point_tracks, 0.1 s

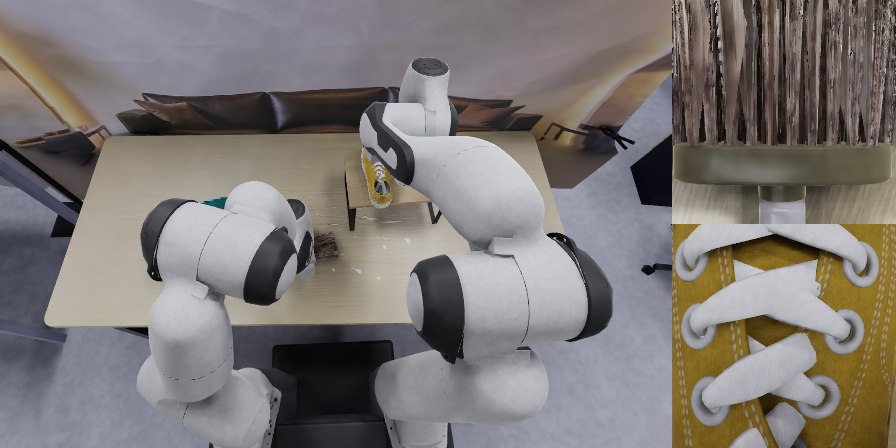R 168 -171 926, -3 44 90, 94 -30 18, 69. L -106 89 1120, 1 44 90, 26 86 -43, 16. Camera 1065, -1 -44 -90
0: (411.4, 125.7, 0.819)
1: (385.5, 162.4, 0.918)
2: (416.8, 153.2, 0.934)
10: (298.0, 236.9, 1.013)
11: (303.2, 257.9, 1.113)
12: (300.6, 247.4, 1.128)

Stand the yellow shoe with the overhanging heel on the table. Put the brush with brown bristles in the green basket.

0: (411.3, 125.6, 0.819)
1: (392.8, 160.2, 0.922)
2: (409.7, 155.3, 0.931)
10: (307.6, 243.1, 0.996)
11: (311.7, 261.4, 1.099)
12: (309.3, 255.3, 1.108)
